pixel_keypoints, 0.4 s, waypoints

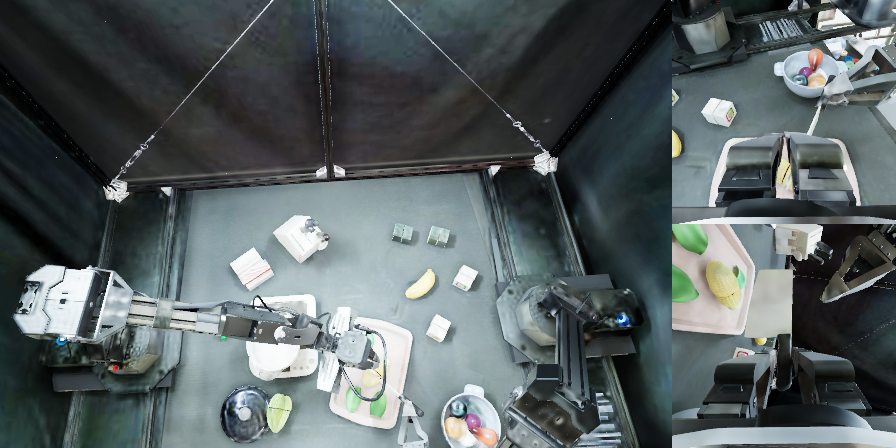R 141 354 805, -10 -81 58, -17 -56 -81, 14. L 76 267 807, 81 42 42, -26 88 -39, 0. Camera 1009, -2 -42 -91

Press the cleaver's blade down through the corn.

R584864510570768502569764517 L491680522539714522540700522
